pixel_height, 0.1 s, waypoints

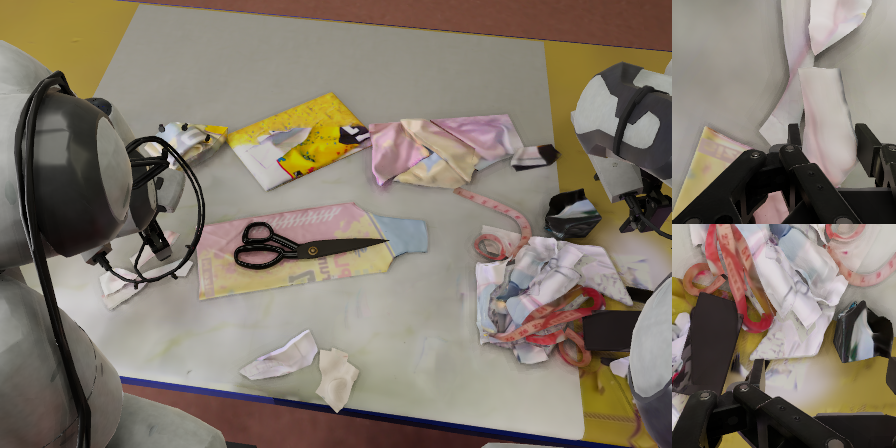R 414 749 477, 0 100 0, -18 0 98, 88. L -313 909 495, 1 100 -2, -58 2 82, 43. Camera 968, 0 86 51, 100 0 0

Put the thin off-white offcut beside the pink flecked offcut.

R612205219500500500499 L152245038501500502460
